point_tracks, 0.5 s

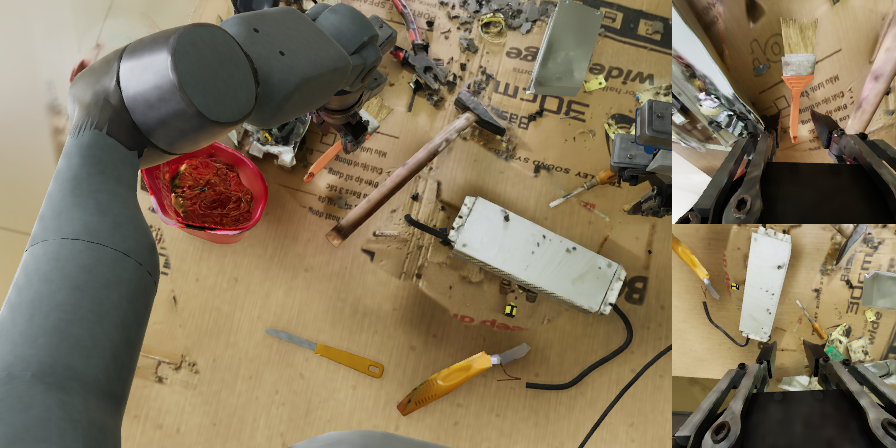R 383 -35 1075, -8 26 96, 15 -95 27, 39. L 2 -122 1236, 0 27 96, 73 65 -18, 41. Camera 1192, 0 -27 -96
0: (678.7, 166.6, 0.959)
1: (633.0, 218.9, 1.067)
2: (635.4, 175.6, 1.083)
10: (337.2, 108.8, 1.120)
11: (352.4, 154.6, 1.230)
12: (322.0, 128.2, 1.242)

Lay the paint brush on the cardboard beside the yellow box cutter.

0: (678.5, 166.6, 0.959)
1: (632.9, 219.2, 1.067)
2: (635.3, 175.2, 1.083)
10: (336.6, 112.4, 1.139)
11: (341.5, 148.3, 1.253)
12: (331.8, 139.7, 1.257)
